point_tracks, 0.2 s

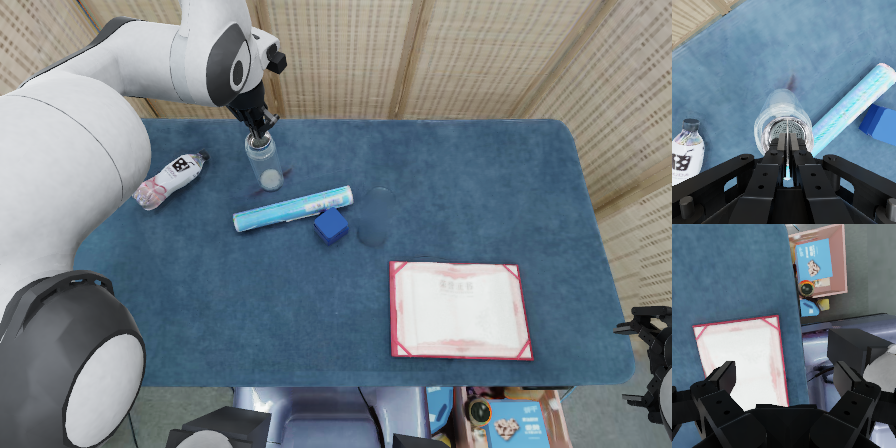R 428 205 532, -1 38 93, -15 92 -37, 85. L -164 -195 754, 1 38 93, 86 47 -20, 3. Camera 866, 1 -35 -94
0: (704.4, 361.7, 0.421)
1: (621.3, 327.2, 0.552)
2: (632.3, 402.9, 0.512)
10: (242.9, 89.1, 0.643)
11: (261.6, 132.9, 0.752)
12: (252.8, 128.3, 0.756)

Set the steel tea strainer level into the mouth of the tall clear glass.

0: (704.7, 361.8, 0.421)
1: (621.4, 327.2, 0.552)
2: (632.4, 402.9, 0.512)
10: (244.5, 94.8, 0.657)
11: (260.8, 135.7, 0.768)
12: (253.1, 131.5, 0.771)
